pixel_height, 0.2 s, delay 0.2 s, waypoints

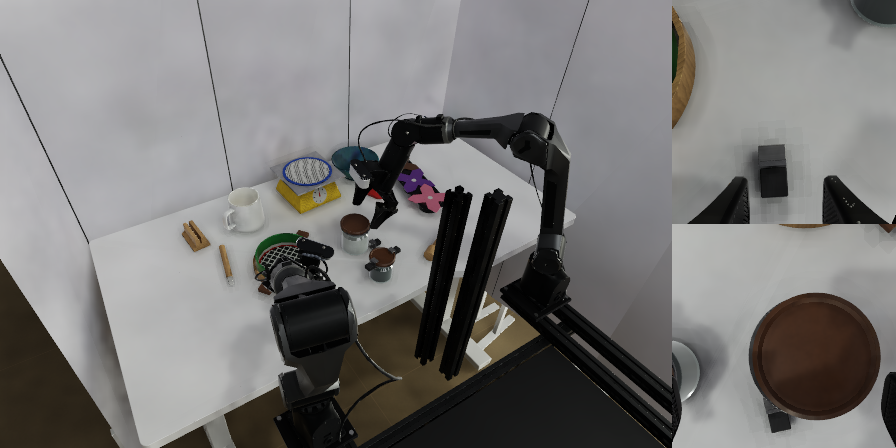R 72 728 880, -39 90 -17, -39 1 92, 90. L -33 784 676, 25 81 53, 91 -1 -42, 31. Camera 848, 0 66 75, 100 0 0

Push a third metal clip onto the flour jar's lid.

R362211114501506500500 L316297060498496501501
